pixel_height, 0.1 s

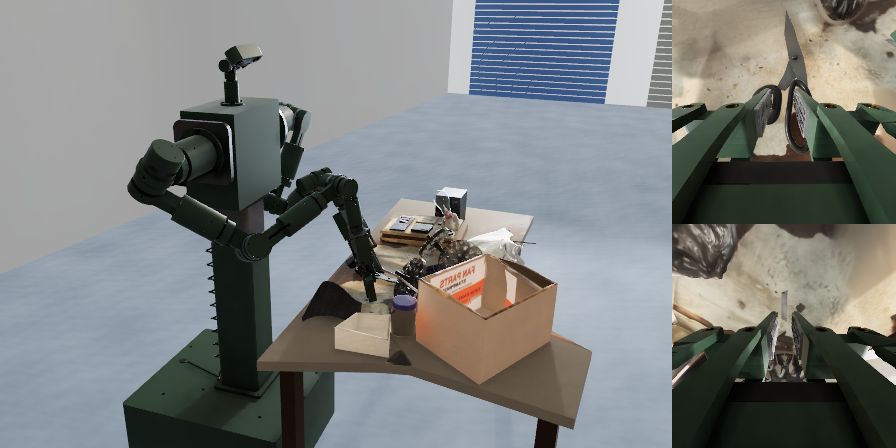R 104 831 1666, 20 98 4, -19 0 98, 17. L 126 836 1871, 46 82 -34, -60 0 -80, 27. Camera 859, 0 34 94, 100 0 0

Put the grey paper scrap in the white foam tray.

R371296025500500500501 L374268023500500500489
